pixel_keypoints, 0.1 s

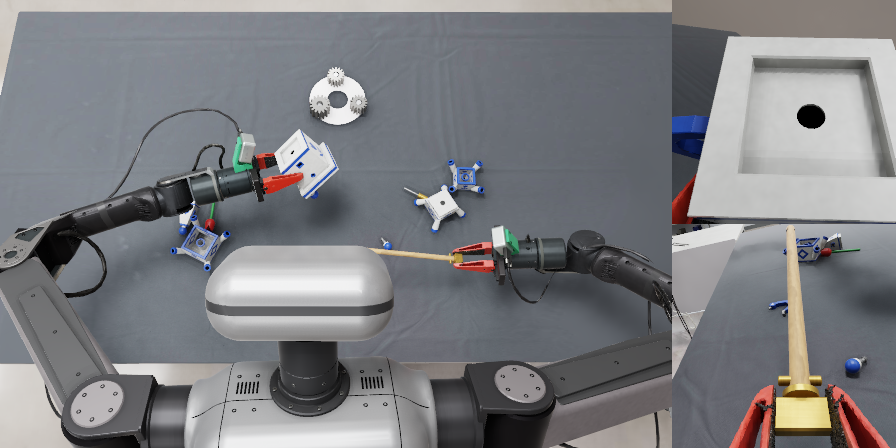R 250 70 1047, -98 6 21, 5 -88 48, 24. L -84 -110 1023, 96 -25 12, 26 61 -75, 70. Camera 1142, 1 -31 -95

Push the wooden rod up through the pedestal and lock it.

R681542503619551503618538493 L396431500458417508454398479
